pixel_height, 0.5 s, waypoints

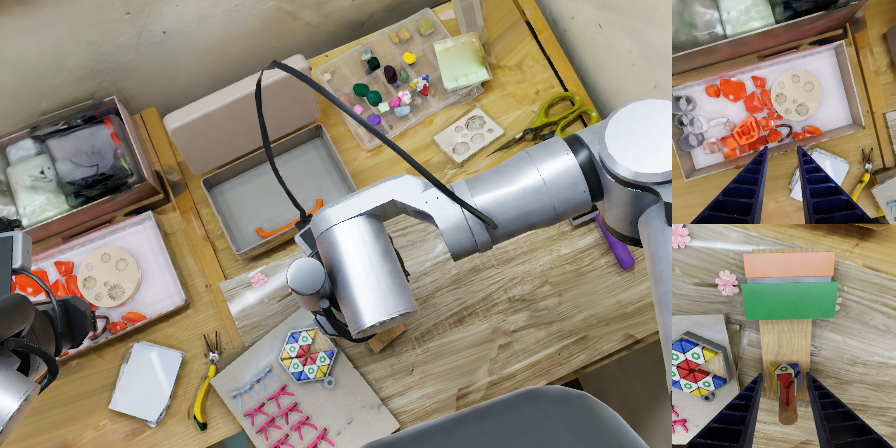R 38 916 96, 0 100 0, 79 0 62, 45. L -329 845 84, -6 94 34, 99 0 15, 30. Camera 957, 0 97 22, 100 0 0

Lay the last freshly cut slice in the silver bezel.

R365310026500500500501 L065312112500500500499
